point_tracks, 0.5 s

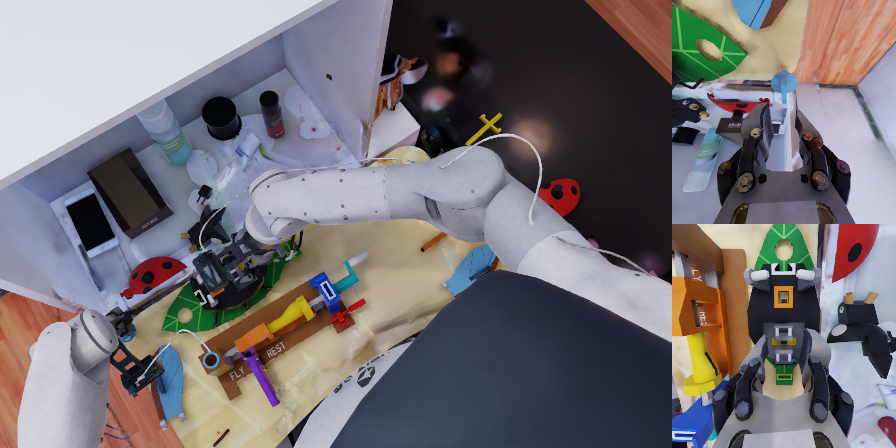R -193 91 1101, -42 51 74, -54 -80 24, 42. L -422 199 1053, -16 8 98, -79 59 -18, 30. Camera 1150, 0 -30 -95
0: (258.5, 239.8, 1.011)
1: (247.0, 282.5, 1.093)
2: (231.4, 256.9, 1.108)
10: (97.7, 336.0, 0.935)
11: (102.9, 336.6, 1.049)
12: (125.4, 320.2, 1.058)

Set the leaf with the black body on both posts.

0: (256.3, 243.9, 1.024)
1: (245.4, 285.9, 1.106)
2: (229.9, 260.4, 1.121)
10: (97.8, 336.1, 0.935)
11: (102.8, 337.0, 1.049)
12: (125.8, 320.2, 1.058)
